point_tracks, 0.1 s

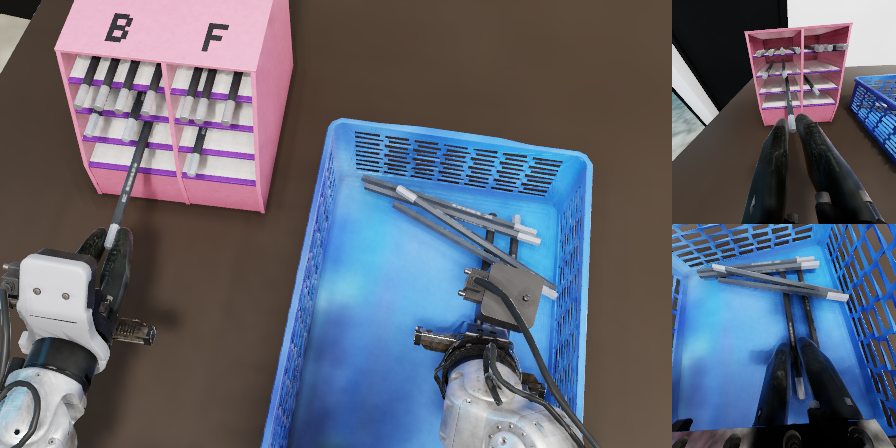R 127 98 754, 14 -22 97, 98 18 -10, 7. L -187 16 694, 14 -77 62, 99 13 -7, 6. Camera 730, 0 -45 -89
0: (481.6, 388.0, 0.638)
1: (462.8, 330.7, 0.755)
2: (492.9, 336.4, 0.753)
10: (57.9, 371.3, 0.619)
11: (124.5, 245.4, 0.693)
12: (93.3, 241.1, 0.695)

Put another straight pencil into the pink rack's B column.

0: (482.0, 388.3, 0.637)
1: (465.6, 333.5, 0.754)
2: (487.9, 337.6, 0.752)
10: (67.8, 331.9, 0.635)
11: (127.7, 215.5, 0.713)
12: (104.6, 212.6, 0.714)
